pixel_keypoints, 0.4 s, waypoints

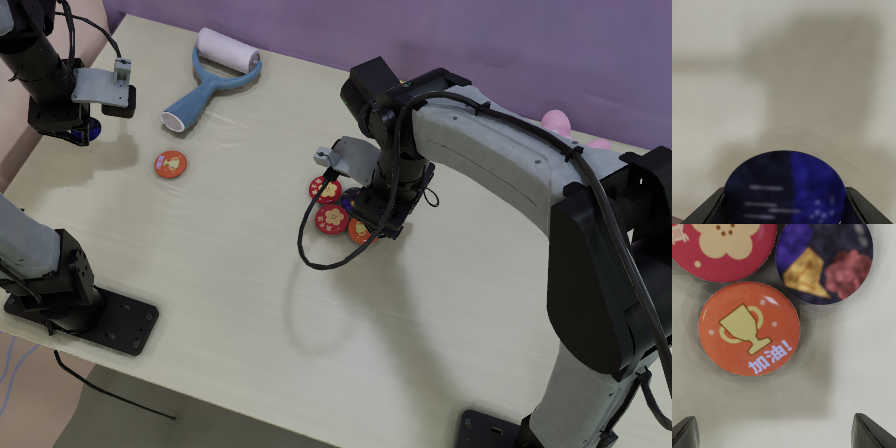R 70 -15 733, -5 40 91, 50 -78 37, 61. L -378 -145 787, -4 38 92, 14 92 -37, 43. Camera 711, 2 -44 -90

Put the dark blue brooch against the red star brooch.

R704480432643558451695516436 L322314445348417452347364452
